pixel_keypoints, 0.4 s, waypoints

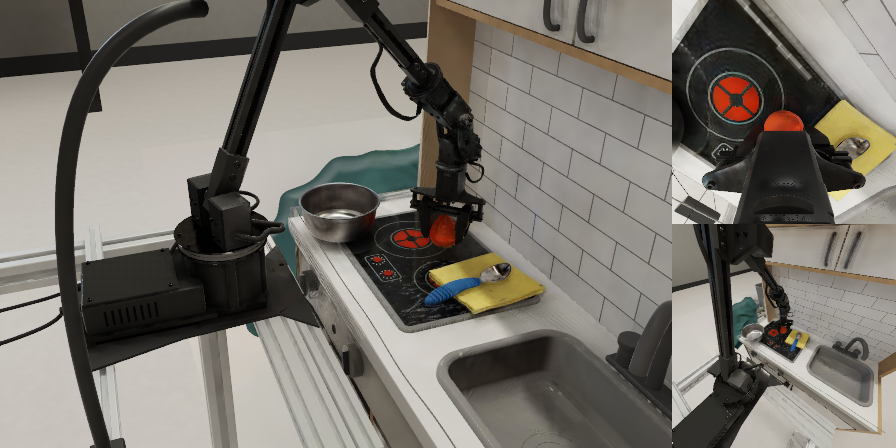R 147 9 912, 0 88 47, 91 20 -37, 39. Camera 483, -1 -88 -48

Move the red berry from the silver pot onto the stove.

R616402505603521498617525514
